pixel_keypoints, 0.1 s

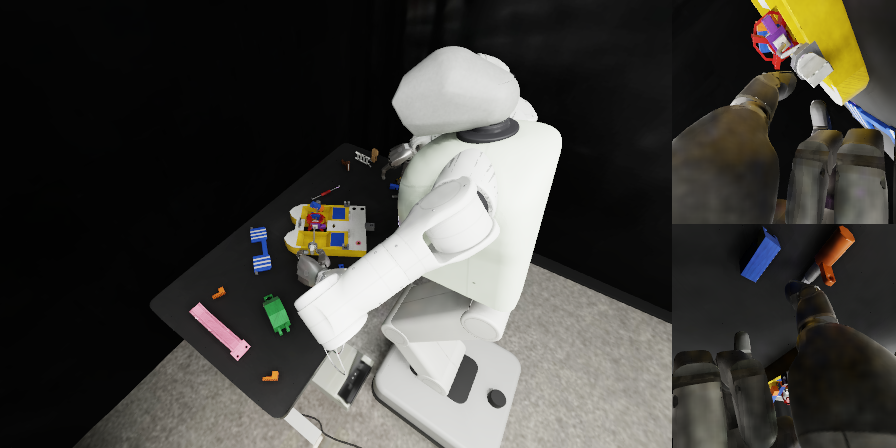R 256 -207 1365, -14 70 70, 96 28 -9, 56, tips -53 -64 200, -51 -132 201, -24 -79 96, -4 -83 91, 16 -88 80. L -85 99 1069, 3 -31 95, -98 15 8, 25, tips -44 77 196, -43 110 196, -25 76 100, -5 79 94, 14 83 85. Camera 935, 0 -67 -74

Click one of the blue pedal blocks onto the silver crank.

R565398501547429502566436502t500499500i500500500r500500500l500500500 L472564500469543500484540500t500500500i500500500
